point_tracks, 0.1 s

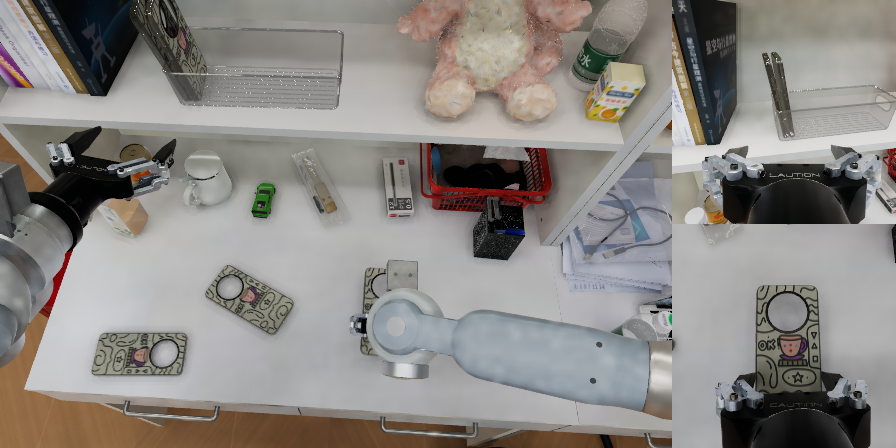R 86 187 883, 0 21 98, 100 9 -2, 80. L -253 -114 626, 19 -62 76, 98 18 -9, 101. Camera 922, 0 -48 -88
0: (391.3, 327.7, 0.766)
1: (356.0, 325.6, 0.884)
2: (411.4, 330.6, 0.882)
10: (83.7, 187.3, 0.534)
11: (183.0, 142.2, 0.620)
12: (93.8, 126.8, 0.631)

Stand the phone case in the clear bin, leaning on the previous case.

0: (387.0, 323.2, 0.744)
1: (350.7, 319.3, 0.859)
2: (400.2, 321.6, 0.864)
10: (86.6, 192.3, 0.536)
11: (172.6, 144.9, 0.623)
12: (114.5, 135.6, 0.634)
